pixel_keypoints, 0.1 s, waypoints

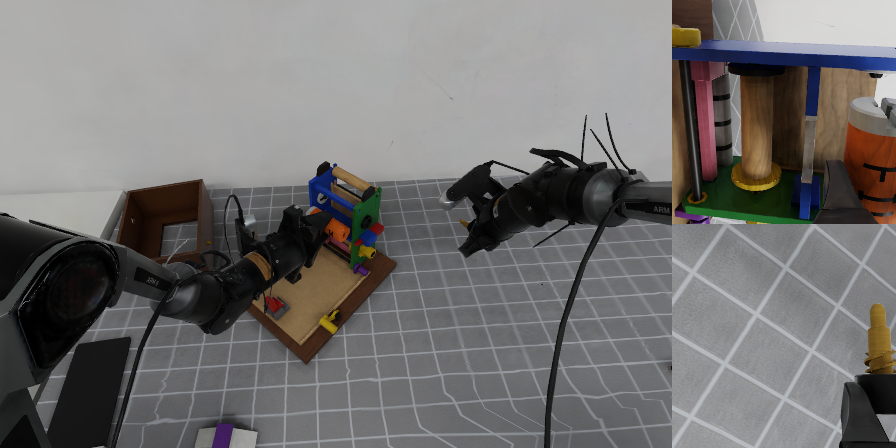R 257 16 662, 3 26 97, 79 -60 14, 21. L -21 3 618, 65 -46 61, 8 -75 -65, 28. Camera 597, -3 -66 -75

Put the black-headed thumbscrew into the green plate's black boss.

R654502450624524466632513460 L432559500488495515487509486
